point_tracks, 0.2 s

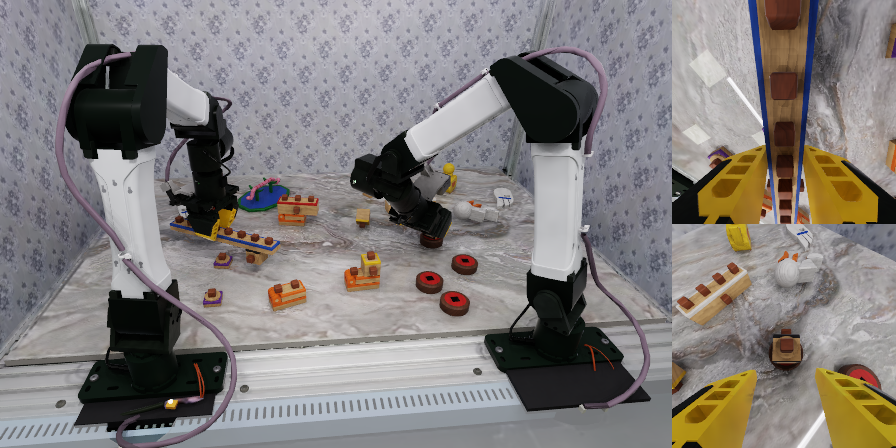R 192 1 889, 45 35 82, 76 33 -56, 59. L -247 15 856, -1 87 50, 41 -45 79, 31. Camera 510, 0 -87 -50
0: (408.3, 202.2, 0.791)
1: (409.9, 218.3, 0.911)
2: (442.3, 230.5, 0.867)
10: (208.3, 177.5, 0.796)
11: (224.2, 225.5, 0.876)
12: (208.4, 237.0, 0.835)

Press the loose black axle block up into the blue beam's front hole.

0: (408.7, 202.2, 0.791)
1: (410.5, 218.4, 0.911)
2: (442.7, 230.5, 0.867)
10: (208.3, 177.5, 0.796)
11: (219.5, 228.9, 0.864)
12: (213.4, 233.4, 0.848)
